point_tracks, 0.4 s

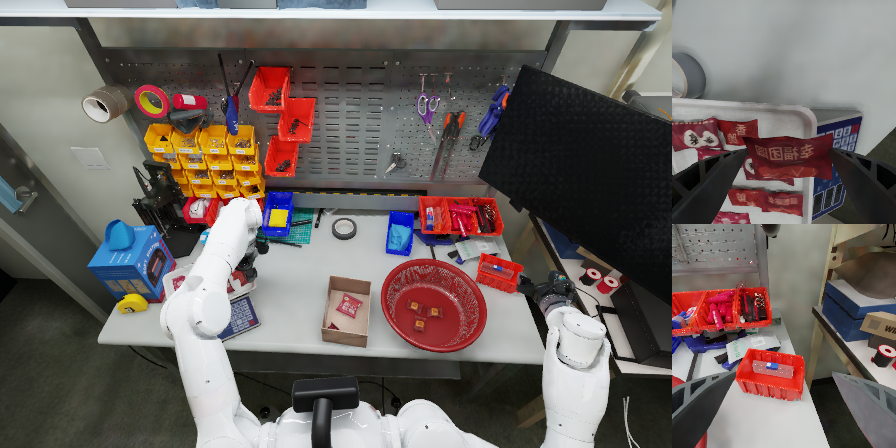R 603 159 1004, 24 -31 92, 97 18 -19, 77. L -311 169 1144, -18 63 75, 45 73 -51, 64. Camera 1120, -2 -67 -74
0: (550.9, 297.5, 0.894)
1: (519.5, 273.4, 1.013)
2: (554.4, 280.3, 0.995)
10: (244.2, 253.5, 1.054)
11: (249.1, 283.5, 1.123)
12: (241.4, 263.6, 1.166)

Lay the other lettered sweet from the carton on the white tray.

0: (550.9, 297.4, 0.894)
1: (519.6, 273.4, 1.013)
2: (554.4, 280.3, 0.995)
10: (240.3, 261.4, 1.096)
11: (243.0, 285.1, 1.175)
12: (238.8, 275.0, 1.197)
